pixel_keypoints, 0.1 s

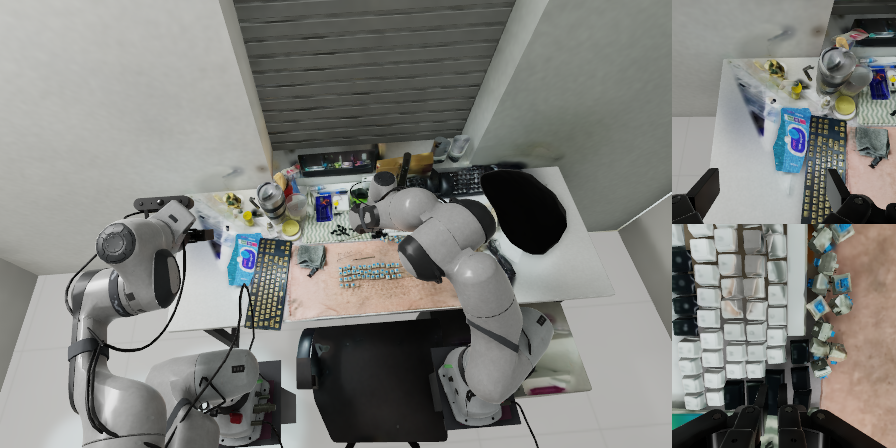R 161 19 1461, 3 47 88, 3 88 -47, 11. L -385 31 971, -2 -1 100, 100 -6 2, 88. Camera 1320, -2 -47 -88

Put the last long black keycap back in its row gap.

R542485501540504499540510502 L337520500378515500335519500
